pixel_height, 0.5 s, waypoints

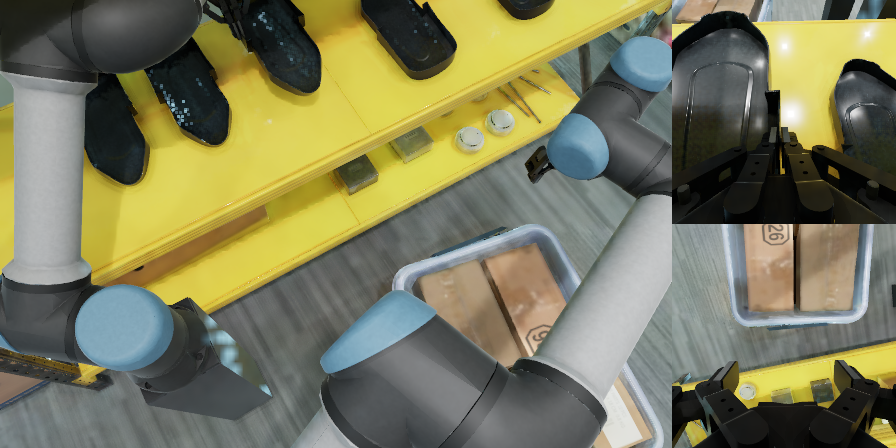R 394 818 442, 0 100 0, -95 0 -31, 85. L -214 884 825, 31 77 -56, -88 1 -48, 3. Camera 1004, 0 92 38, 100 0 0

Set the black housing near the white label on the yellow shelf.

R557170187500501500501 L235031116499500500497
